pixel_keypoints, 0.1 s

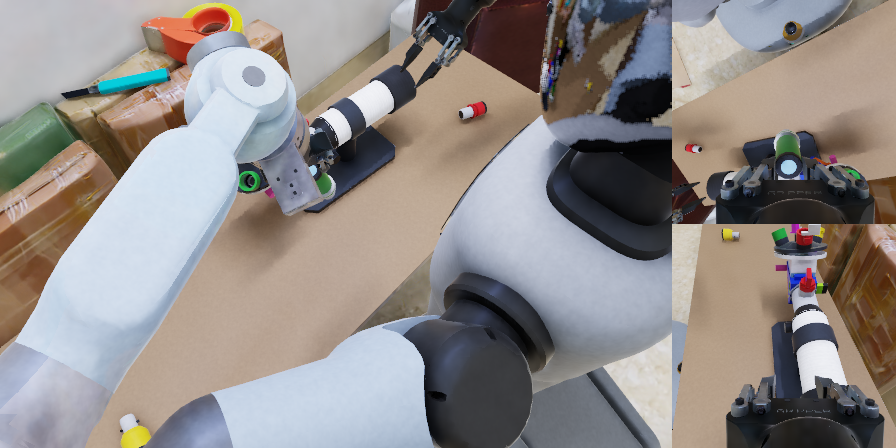R 145 -285 1030, -57 69 45, -57 -73 38, 45. L -32 -70 754, 17 11 98, -90 43 11, 30. Camera 1415, 0 -51 -86

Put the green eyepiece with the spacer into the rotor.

R651183566614268567596232564 L456396500471430498484421502
